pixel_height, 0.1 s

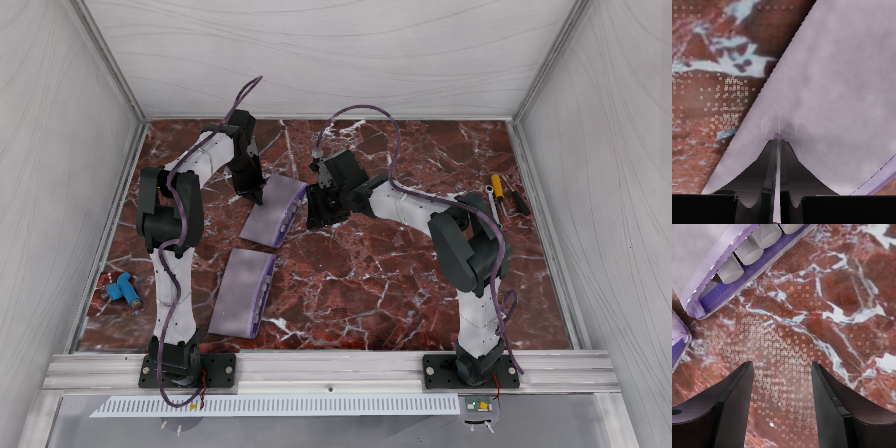R -40 878 519, -58 75 30, 77 39 50, 36. L -193 906 606, 15 97 18, 97 -18 18, 0. Camera 941, 1 86 50, 100 -1 0

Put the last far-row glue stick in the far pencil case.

R330213095478523493499 L259199030498499500500
